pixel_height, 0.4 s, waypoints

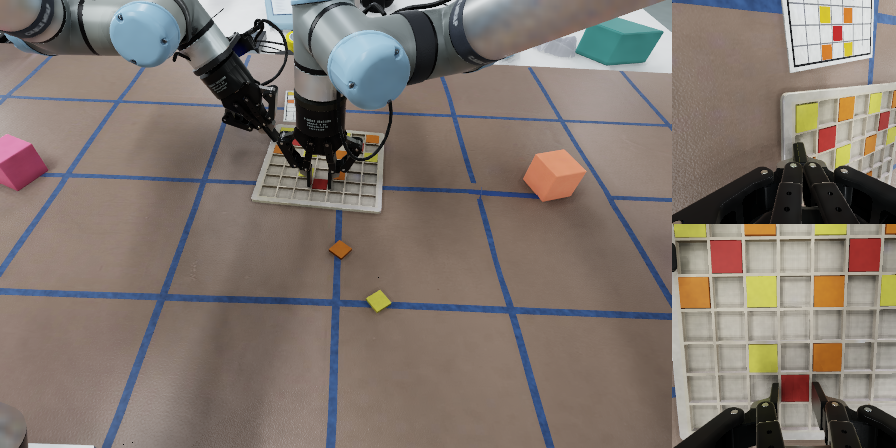R -11 480 531, 0 100 1, 99 0 -10, 32. L -105 479 659, 54 84 -5, 83 -55 -9, 0. Camera 500, 3 75 67, 100 -3 0

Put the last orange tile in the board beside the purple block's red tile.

R323182047500517500501 L273136018499500500501
